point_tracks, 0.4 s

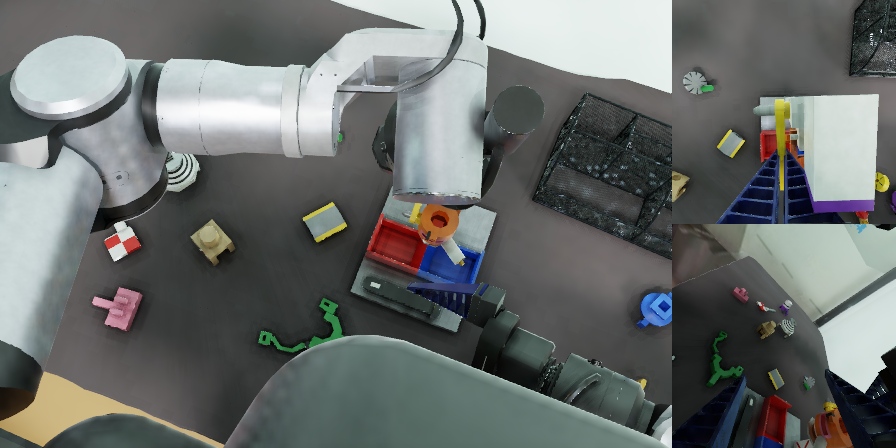R 79 105 716, -87 -33 38, 11 -86 -50, 81. L 108 -58 771, 13 3 99, 93 35 -13, 7. Camera 892, 0 -33 -95
0: (516.6, 366.7, 0.671)
1: (401.5, 356.7, 0.741)
2: (417.3, 282.8, 0.691)
10: (430.3, 161.2, 0.652)
11: (440.2, 178.3, 0.769)
12: (418.4, 170.6, 0.772)

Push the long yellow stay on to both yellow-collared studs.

0: (531.7, 364.6, 0.684)
1: (429.4, 370.6, 0.772)
2: (425.5, 296.1, 0.728)
10: (430.3, 161.1, 0.652)
11: (437.4, 177.3, 0.769)
12: (421.1, 171.5, 0.772)
